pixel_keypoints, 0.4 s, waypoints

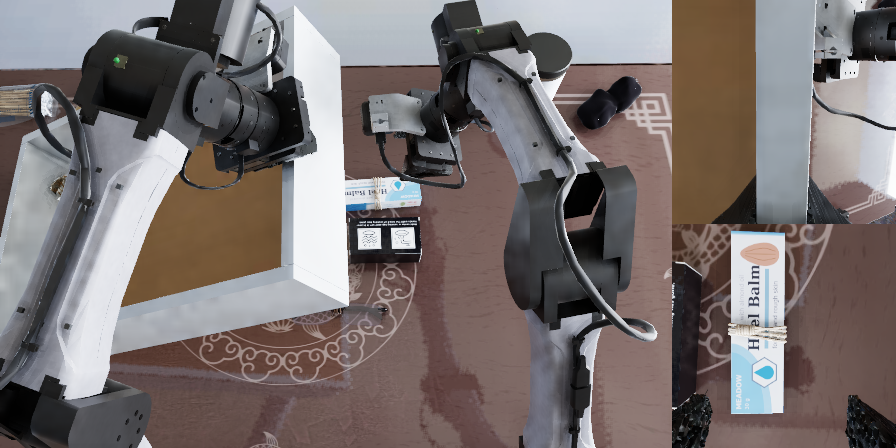R 99 -99 882, -37 36 85, -6 -93 37, 67. L -35 -85 654, 48 9 87, 86 -24 -45, 14. Camera 860, -2 -42 -91

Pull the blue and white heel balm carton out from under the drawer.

R610339501568448493561374497 L403331497480362502464371493
